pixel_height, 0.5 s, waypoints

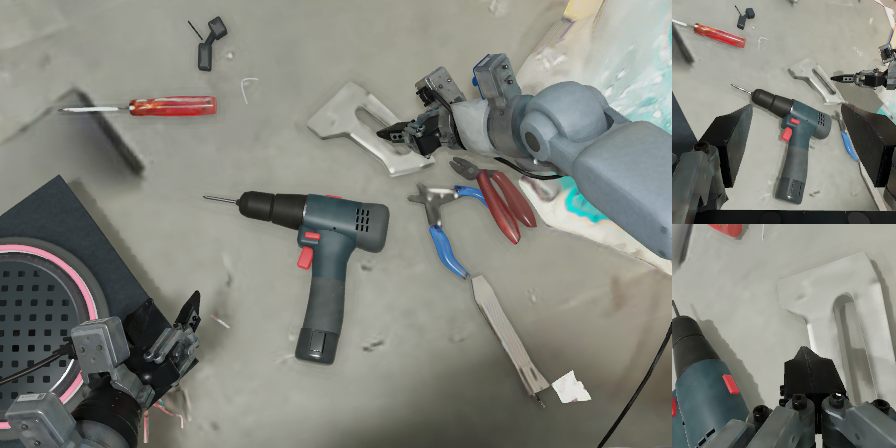R 65 1260 431, -69 69 19, 61 43 66, 0. L -173 992 152, 22 60 77, 90 -43 7, 58. Camera 1336, 0 97 23, 100 0 0

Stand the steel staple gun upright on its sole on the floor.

R385131069504498484569 L171302344500500500499
